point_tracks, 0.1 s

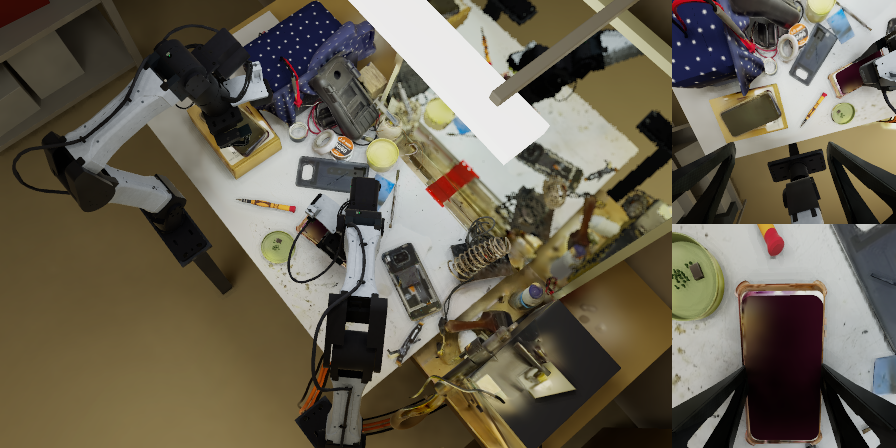R 3 27 1369, -27 9 96, 60 -76 24, 73. L -199 -205 1217, 22 20 95, 38 88 -28, 98. Camera 1338, 0 -30 -95
0: (353.8, 231.9, 1.254)
1: (324.8, 252.4, 1.358)
2: (349.9, 220.2, 1.381)
10: (209.4, 95.3, 1.103)
11: (245.1, 145.1, 1.201)
12: (224.8, 95.2, 1.233)

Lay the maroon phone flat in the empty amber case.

0: (353.7, 231.8, 1.254)
1: (325.2, 251.8, 1.358)
2: (349.5, 220.8, 1.380)
10: (209.4, 95.3, 1.103)
11: (245.2, 145.2, 1.201)
12: (224.8, 95.2, 1.233)
